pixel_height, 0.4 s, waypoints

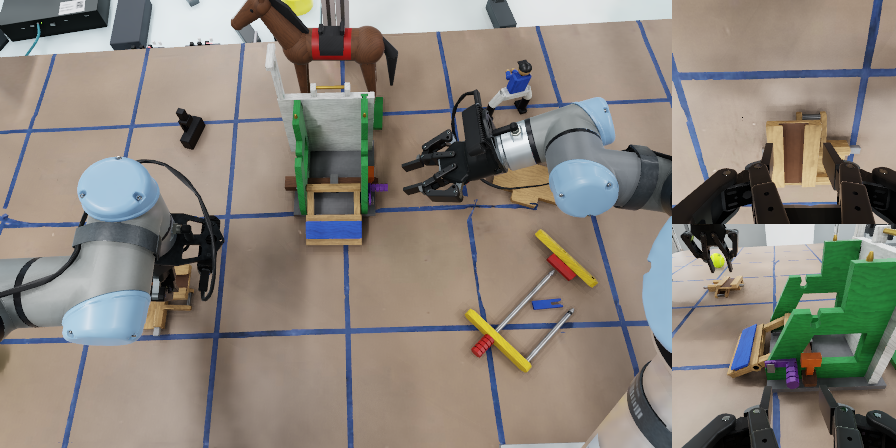R 99 706 401, -86 51 0, 1 3 100, 45. L -317 699 222, -19 98 -1, 1 -1 -100, 47. Camera 791, -5 91 40, 100 5 0

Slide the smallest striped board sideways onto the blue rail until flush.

R409178085500500500501 L135277080496499447500
